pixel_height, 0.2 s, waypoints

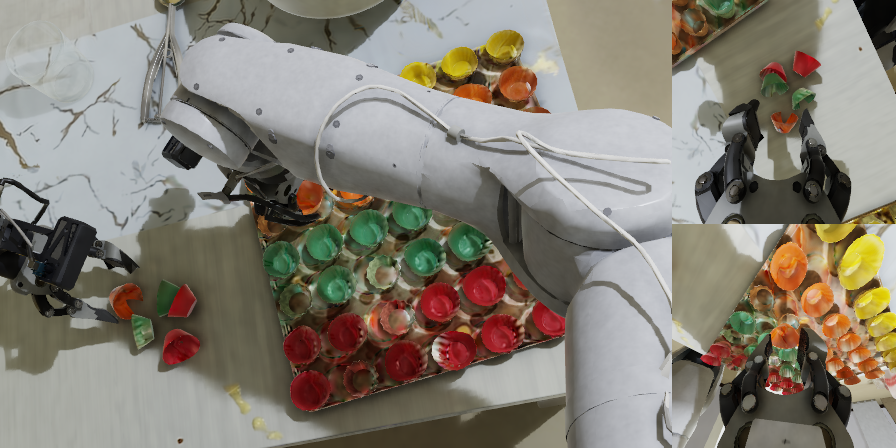R -260 809 309, -7 100 0, 50 3 87, 36. L -488 829 219, 63 75 -21, -33 1 -94, 50. Camera 874, -25 92 31, 96 27 0

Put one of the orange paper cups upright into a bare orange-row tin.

R306192063501500499499 L110293043500504503499
